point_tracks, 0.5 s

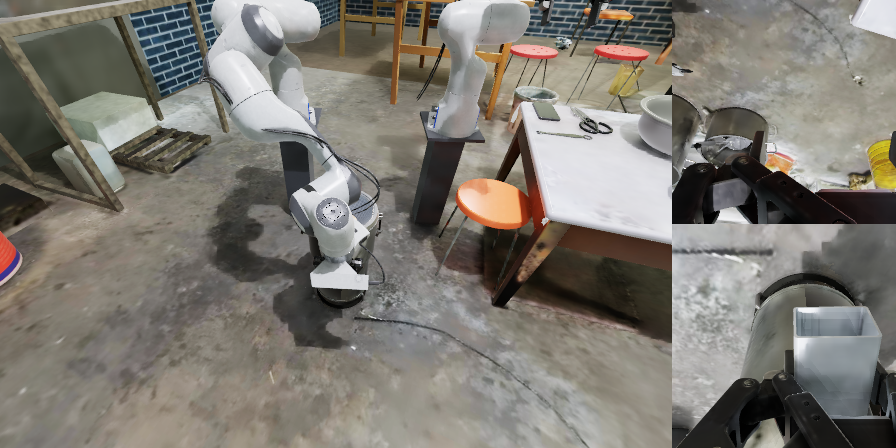R 10 150 895, 5 50 86, -100 -5 8, 50. L 462 -394 588, -5 96 27, 100 6 -3, 87. Camera 984, 0 -73 -69
0: (337.7, 257.2, 0.792)
1: (350.9, 274.0, 0.893)
2: (327.9, 272.6, 0.898)
10: (584.8, -46.5, 0.556)
11: (595.5, 27.4, 0.587)
12: (540.5, 25.1, 0.590)

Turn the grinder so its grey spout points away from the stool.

0: (318.6, 253.6, 0.796)
1: (331.9, 270.9, 0.899)
2: (309.5, 267.2, 0.904)
